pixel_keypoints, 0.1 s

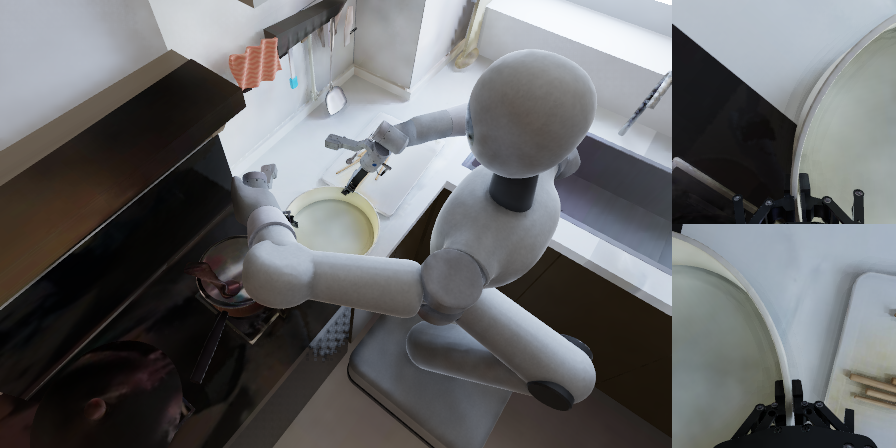R 31 -106 1289, -46 49 74, 32 -69 65, 6. L -155 16 1212, 15 36 92, 98 -18 -8, 4. Camera 1105, 0 -54 -84

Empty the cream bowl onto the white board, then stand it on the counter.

R529418501509453504511448499 L437486501451508501447509500
